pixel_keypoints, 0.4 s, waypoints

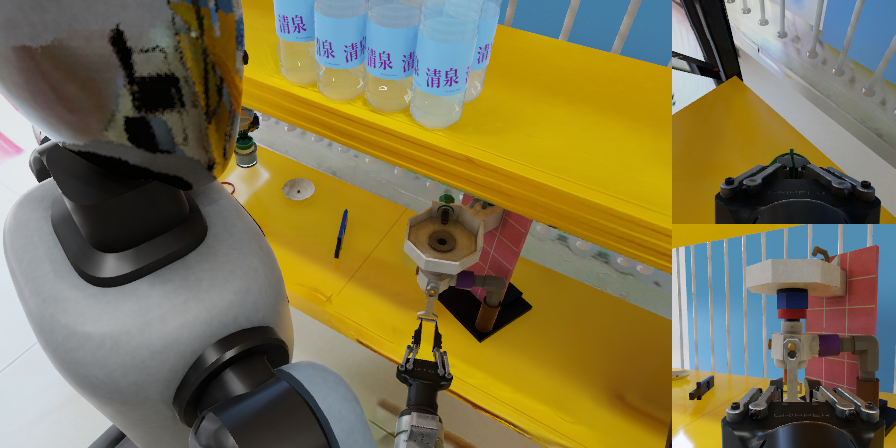R 168 183 945, 20 -70 68, 98 14 -14, 24. L -255 -245 1424, -13 12 98, 98 -14 14, 4. Camera 924, 0 -70 -71

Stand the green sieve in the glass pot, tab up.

R586740500579647500606653500 L406355508412375507406376508
